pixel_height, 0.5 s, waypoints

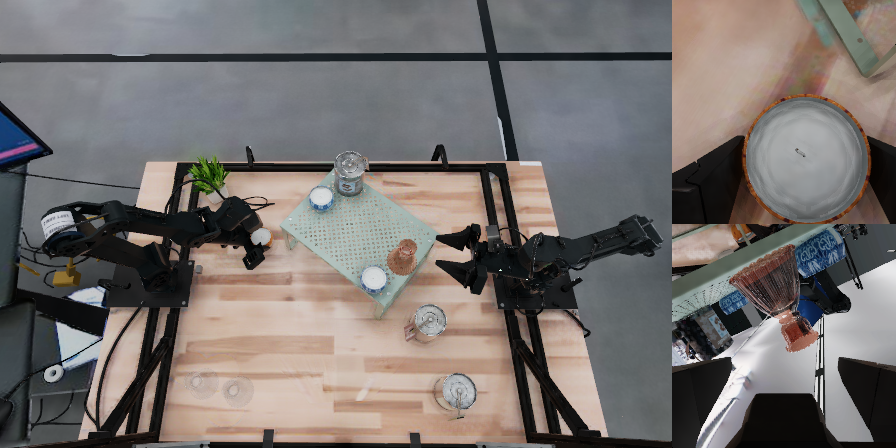R 228 828 325, -98 2 21, -20 -47 -86, 80. L -207 1033 443, 51 82 26, 46 0 -89, 62. Camera 1056, 0 90 43, 100 0 0

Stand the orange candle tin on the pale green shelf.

R441251228 L259232061500500500460
